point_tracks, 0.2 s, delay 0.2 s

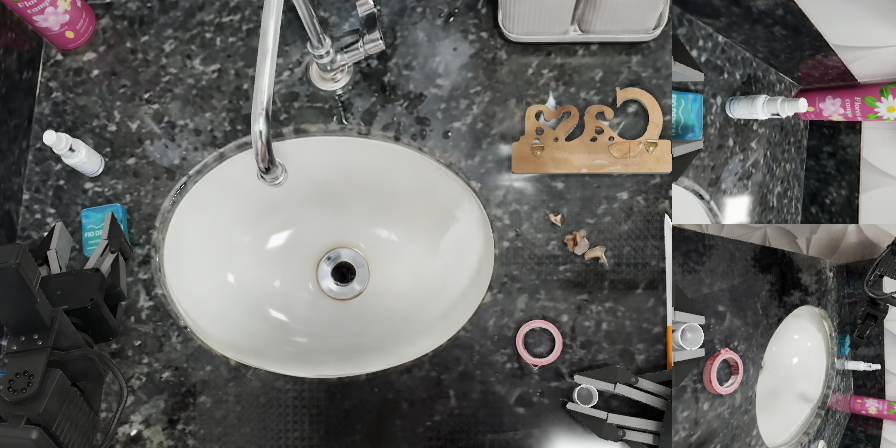R 230 157 799, -78 -14 61, 29 -94 16, 19. L -250 10 888, -4 -72 70, 98 -18 -13, 47. Camera 859, -16 -21 -96
0: (729.7, 435.0, 0.725)
1: (584.9, 418.7, 0.796)
2: (595.6, 376.4, 0.802)
10: (67.4, 329.1, 0.805)
11: (119.4, 227.8, 0.884)
12: (56.6, 239.5, 0.893)

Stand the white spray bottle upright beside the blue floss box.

0: (731.4, 436.9, 0.719)
1: (586.9, 413.6, 0.790)
2: (594.4, 384.0, 0.795)
10: (69.0, 304.8, 0.820)
11: (109.8, 194.6, 0.884)
12: (48.3, 207.6, 0.893)
